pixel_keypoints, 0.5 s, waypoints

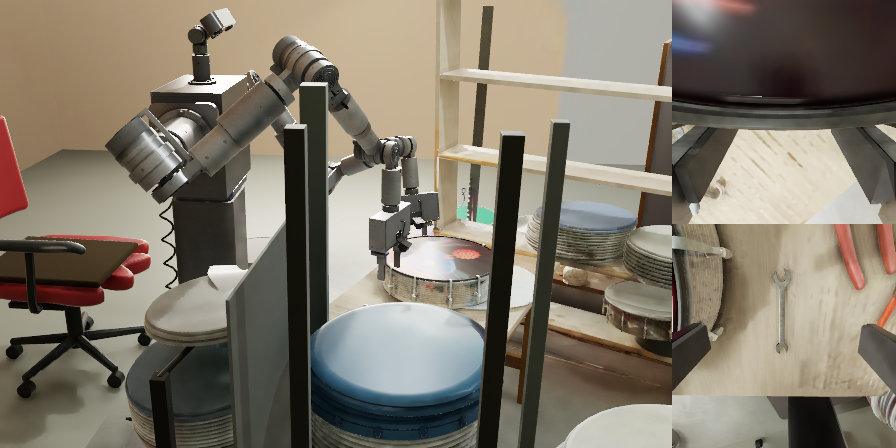R 135 113 1836, 0 94 34, -49 30 -82, 80. L 237 67 2173, 8 99 9, -96 11 -27, 49. Camera 861, 0 -94 -34

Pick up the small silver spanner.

R554500500562556502543578498 L577474501564536498595530502
